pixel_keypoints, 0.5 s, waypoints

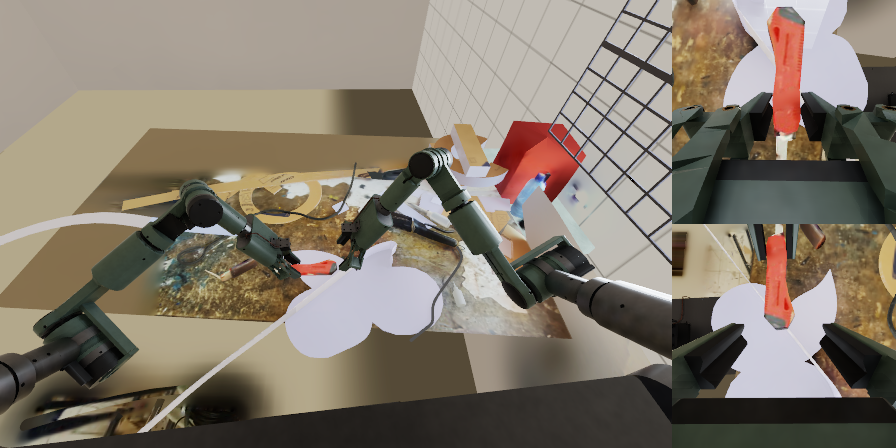R 14 85 786, -48 61 63, -6 -74 67, 72. L -113 119 796, 49 54 69, 10 75 -65, 30. Base. Head -6 49. Camera 821, 1 -66 -75

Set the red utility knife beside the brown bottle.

R588495548563553554565514558 L384508587415536604414529577 B500500500
